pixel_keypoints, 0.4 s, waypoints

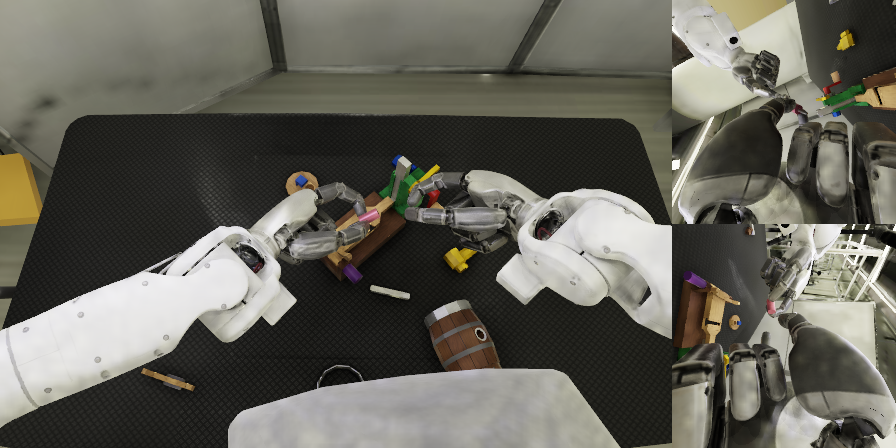R 102 -21 616, -93 16 32, -23 42 -88, 28, tips -41 -79 199, -37 -111 198, -18 -77 99, 1 -78 93, 19 -85 82. L 39 -7 635, 94 10 33, -19 -64 74, 12, tips -42 88 192, -42 107 193, -21 74 101, -1 77 95, 18 83 84. Camera 786, 0 -42 -91

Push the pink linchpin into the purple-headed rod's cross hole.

R671452500578465503575489497t500499500 L451488508535475491538492511t500500500i500501500l500500500
